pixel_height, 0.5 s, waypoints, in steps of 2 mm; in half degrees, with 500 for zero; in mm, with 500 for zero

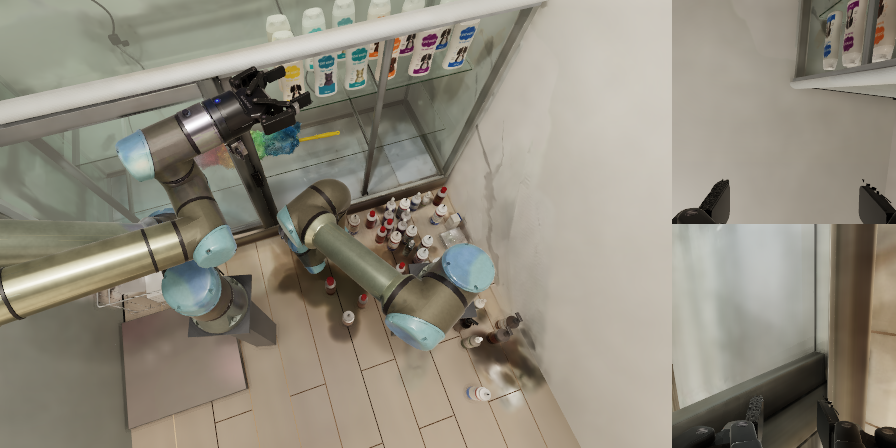R -245 1399 645, -37 71 60, 18 69 -70, 40. L -71 473 502, 83 0 56, -56 9 83, 87. Camera 1642, 0 91 41, 100 0 0

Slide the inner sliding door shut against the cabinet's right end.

R286219128478493518529 L297083585500500500501
